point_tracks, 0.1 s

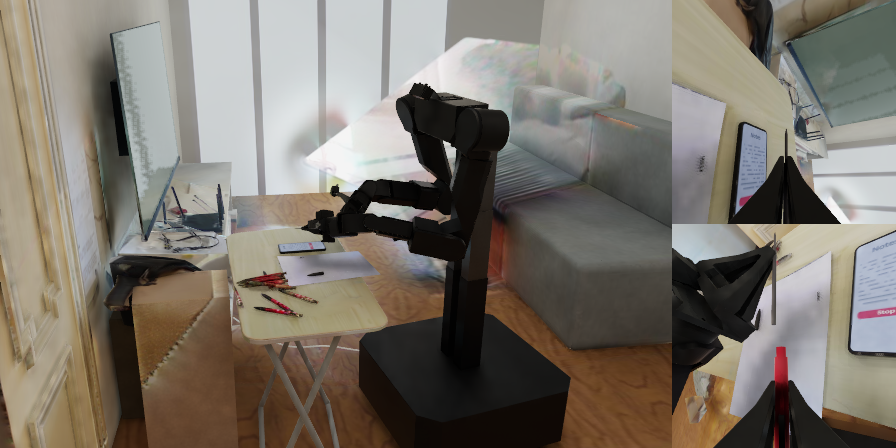R 22 3 2056, -50 70 -50, -34 37 86, 10. L -99 14 1983, -86 8 51, -4 -99 10, 3. Camera 803, 0 -94 -34
0: (360.1, 200.5, 2.115)
1: (344.2, 223.4, 2.043)
2: (341.1, 226.7, 2.068)
10: (337.4, 225.4, 1.922)
11: (305.4, 225.0, 1.984)
12: (305.6, 231.9, 1.982)

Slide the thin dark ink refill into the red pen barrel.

0: (359.5, 200.5, 2.115)
1: (343.3, 224.2, 2.047)
2: (341.2, 226.3, 2.064)
10: (337.7, 224.4, 1.920)
11: (305.5, 224.1, 1.982)
12: (305.6, 230.3, 1.980)
